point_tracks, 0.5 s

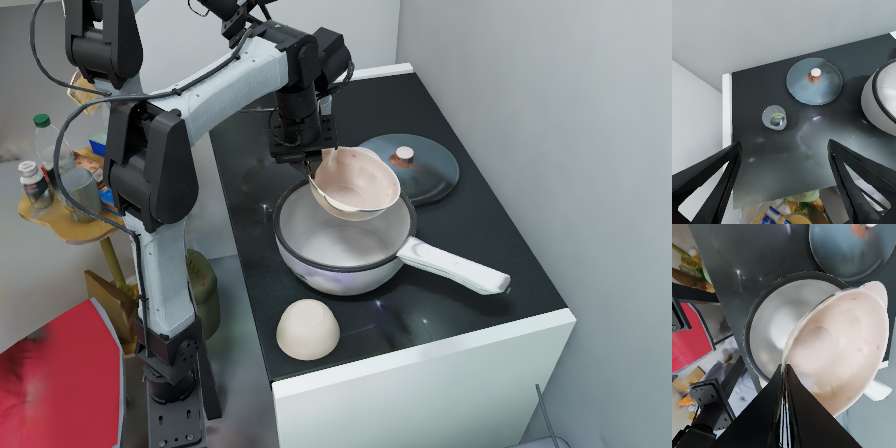R -43 -86 993, 9 59 81, 99 -12 -2, 4. L -133 -367 1203, 69 42 58, 7 77 -64, 94. Camera 852, 1 -71 -70
0: (299.4, 117.3, 0.897)
1: (301.9, 171.9, 0.994)
2: (316.8, 170.1, 0.993)
10: (219.0, -2.0, 1.132)
11: (268.0, 54.2, 1.166)
12: (268.2, 20.8, 1.239)

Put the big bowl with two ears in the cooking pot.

0: (301.2, 148.3, 0.937)
1: (303.9, 197.7, 1.034)
2: (315.6, 196.4, 1.034)
10: (219.0, -2.0, 1.133)
11: (268.1, 54.3, 1.166)
12: (268.3, 20.7, 1.239)
